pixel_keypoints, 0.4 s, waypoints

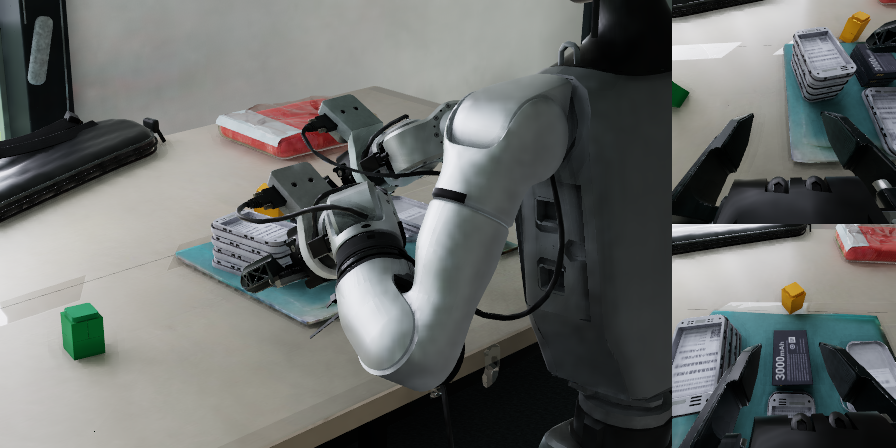R -11 -29 1400, -56 33 76, 72 -25 65, 64. L -58 48 1238, -54 28 79, 76 -24 60, 74. Camera 550, 0 -93 -37

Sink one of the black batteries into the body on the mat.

R554433506467502506517476504 L508525500481553501404590498
